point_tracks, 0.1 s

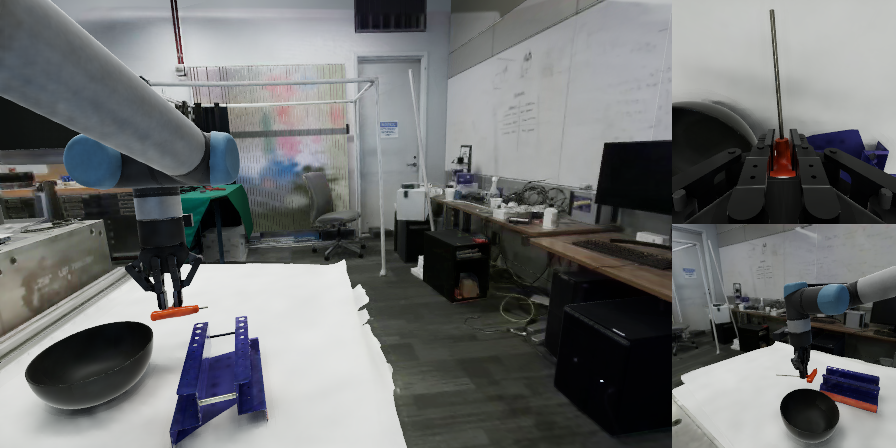R -310 143 620, 7 99 11, 96 -9 28, 13. Camera 367, -4 -98 -21
0: (162.8, 237.1, 0.607)
1: (160.8, 301.8, 0.615)
2: (180.3, 298.9, 0.624)

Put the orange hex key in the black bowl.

0: (131.2, 221.1, 0.567)
1: (132.4, 291.2, 0.568)
2: (145.4, 289.4, 0.573)
